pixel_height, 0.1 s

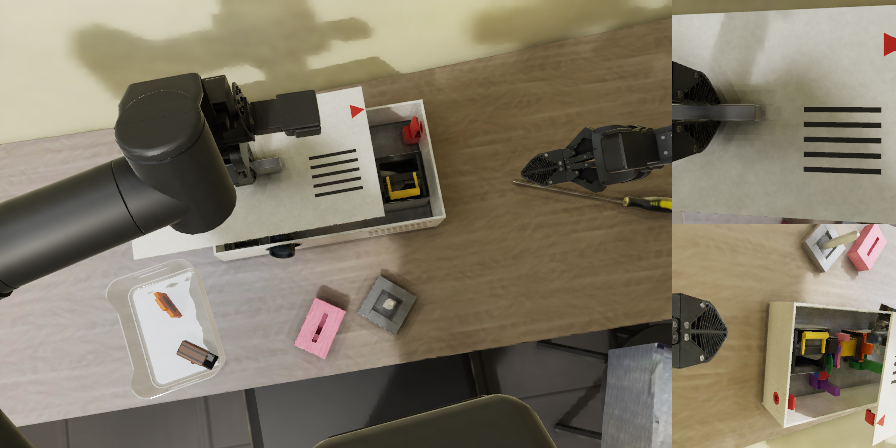R 291 840 226, -62 78 1, -16 -14 98, 0. L -129 808 217, 7 100 1, 16 0 -99, 14. Camera 990, 0 99 17, 100 0 0

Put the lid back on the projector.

R532169149500500500500 L257167179501500500486
